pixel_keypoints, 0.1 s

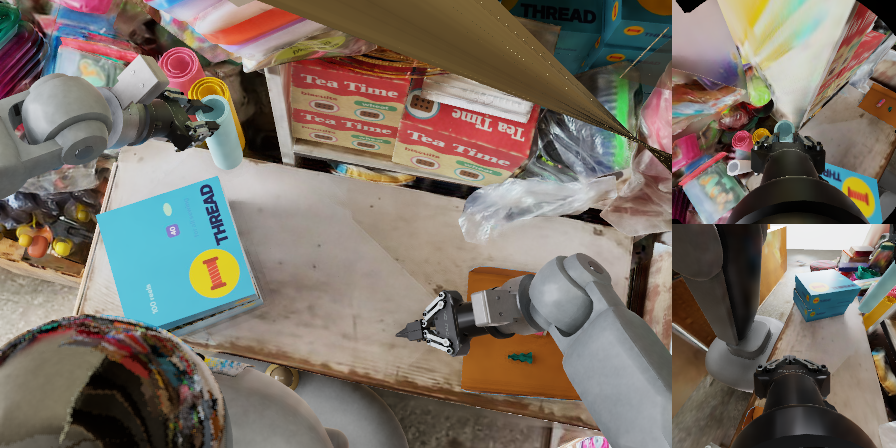R 96 164 1237, -66 25 71, -11 -96 24, 1. L -176 -153 1204, 43 -12 89, 59 79 -18, 29. Camera 1334, 0 -23 -97

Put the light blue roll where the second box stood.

R626644500565678500564652500 L356382492414399492400365491
